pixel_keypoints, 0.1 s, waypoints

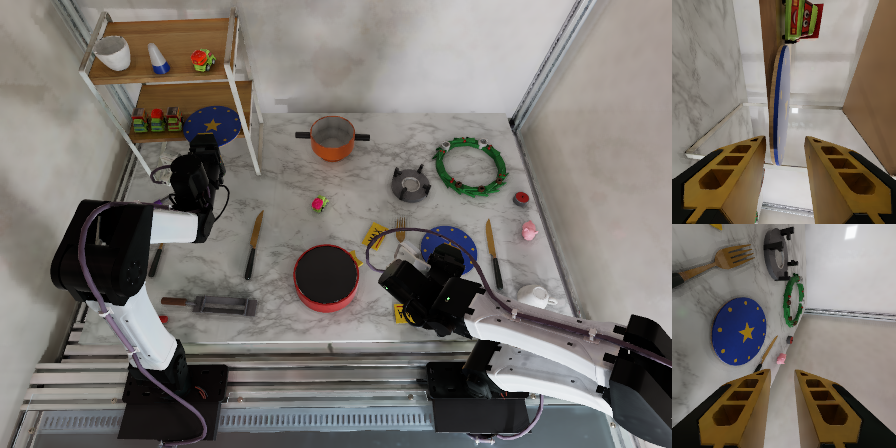R 232 66 792, 39 -48 78, 20 -79 -59, 21. L -293 -189 887, -6 -80 59, 0 -59 -81, 34. Camera 850, 1 -50 -86

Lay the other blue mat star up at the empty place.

R599600498606558501614534497 L367438504372372511377395503
